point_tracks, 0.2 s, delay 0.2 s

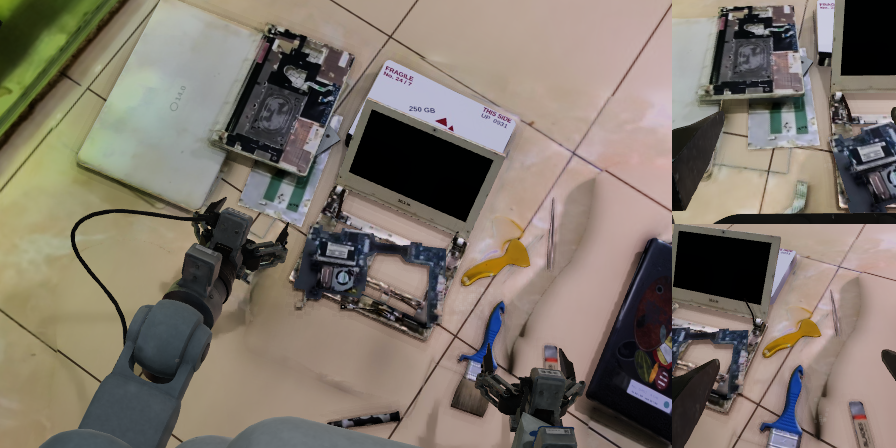R 270 176 1224, 6 -63 77, 100 7 -1, 101. L -119 -20 1290, 30 -56 78, 92 37 -9, 101. Camera 1467, 0 -26 -97
0: (534.2, 413.9, 1.131)
1: (481.7, 343.3, 1.224)
2: (566.3, 349.8, 1.223)
10: (225.7, 257.2, 1.197)
11: (294.2, 225.7, 1.285)
12: (220.8, 196.0, 1.295)

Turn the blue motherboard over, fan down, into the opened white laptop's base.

0: (520.9, 391.6, 1.148)
1: (485.5, 332.2, 1.249)
2: (534.5, 336.0, 1.248)
10: (230.8, 258.4, 1.185)
11: (291.9, 217.8, 1.262)
12: (248.7, 200.2, 1.278)
